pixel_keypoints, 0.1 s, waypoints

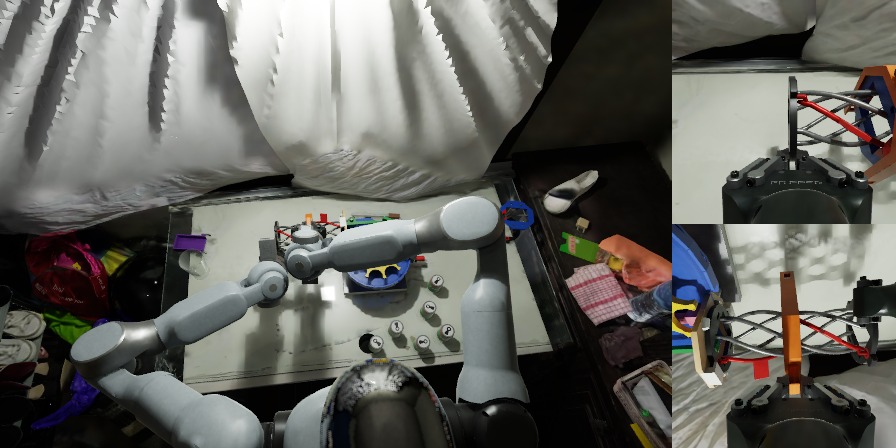R -79 -3 1148, -7 -26 96, -100 3 -6, 12. L -174 77 1215, -4 -20 98, 100 -8 3, 7. Camera 1230, 0 -46 -89

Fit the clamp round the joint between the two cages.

R473517500477498500469499500 L440555500446537499440538500
